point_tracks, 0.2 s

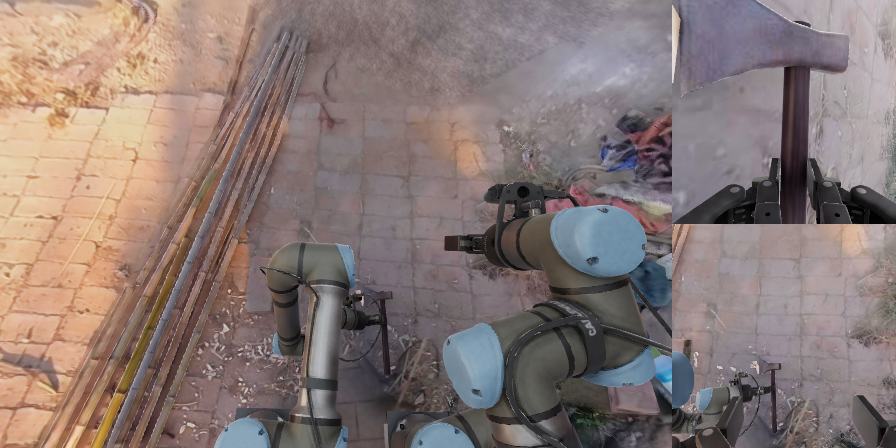R 277 42 640, 0 7 100, 100 4 -1, 87. L 185 391 1278, 79 21 57, 61 -38 -69, 25. Camera 1353, -1 -52 -86
0: (505.1, 244.7, 0.520)
1: (447.0, 243.8, 0.640)
2: (500.4, 245.9, 0.639)
10: (359.6, 320.1, 1.209)
11: (385.9, 320.3, 1.262)
12: (378.0, 322.2, 1.294)

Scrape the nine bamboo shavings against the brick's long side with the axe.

10: (349.8, 319.8, 1.210)
11: (374.4, 320.4, 1.272)
12: (370.9, 321.3, 1.286)
